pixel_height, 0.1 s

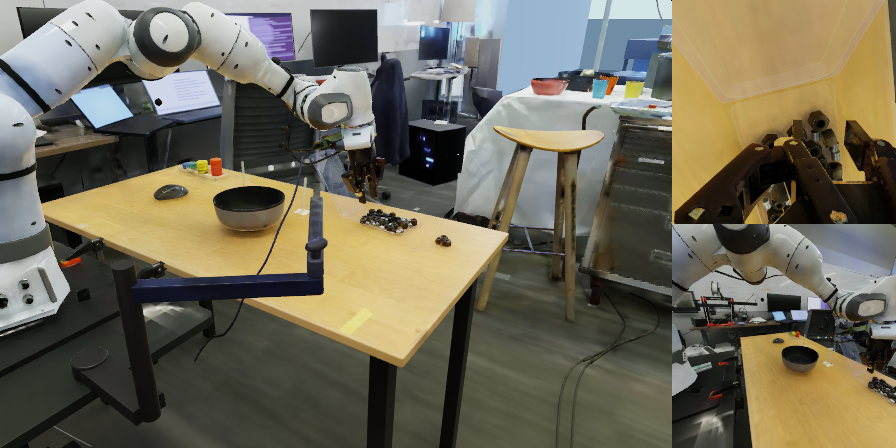R 87 445 1253, 15 98 13, 76 -20 62, 34. Camera 501, 0 39 92, 100 0 0

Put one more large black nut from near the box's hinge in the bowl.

R369200042501502502499
